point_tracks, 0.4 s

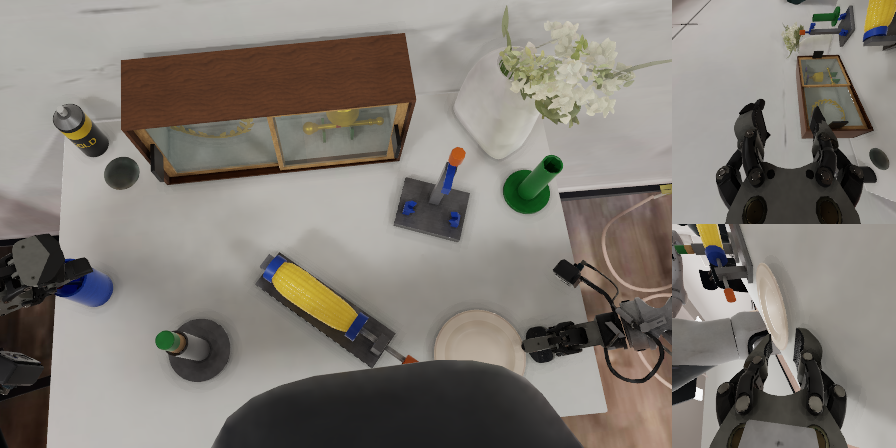R 323 204 933, -88 27 39, 44 17 88, 30. L -328 46 690, 91 -41 12, 0 29 96, 60. Camera 975, 0 -28 -96
0: (605.8, 331.7, 0.886)
1: (527.0, 346.2, 0.911)
2: (531.2, 345.7, 0.955)
10: (-25.1, 302.7, 0.675)
11: (84.5, 268.4, 0.728)
12: (55.0, 253.8, 0.652)

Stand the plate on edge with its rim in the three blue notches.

0: (599.6, 333.6, 0.886)
1: (521.0, 348.1, 0.911)
2: (525.4, 347.5, 0.955)
10: (-25.2, 302.5, 0.675)
11: (84.5, 268.3, 0.728)
12: (54.9, 253.7, 0.652)
